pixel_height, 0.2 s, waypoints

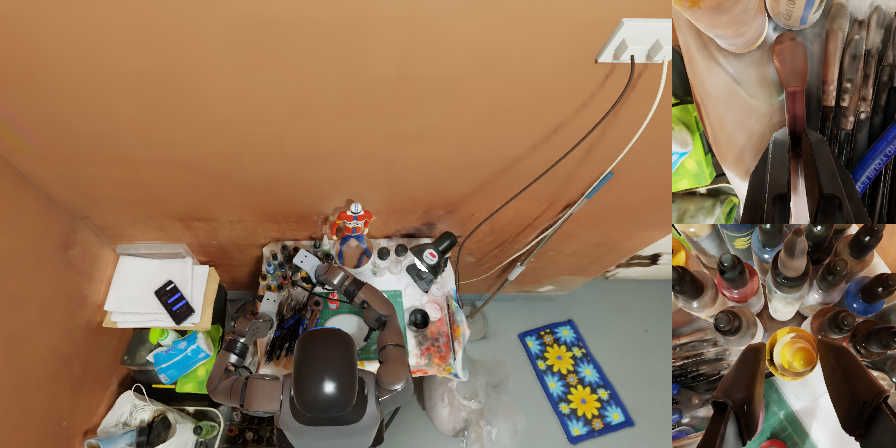R -80 1108 447, -50 80 34, 54 -2 84, 33. L -180 1185 331, 10 90 42, 97 0 -25, 7. Camera 1197, 1 87 49, 100 -1 0

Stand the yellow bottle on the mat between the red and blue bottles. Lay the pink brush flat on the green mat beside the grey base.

R307272119499501501467 L272316020501497502493
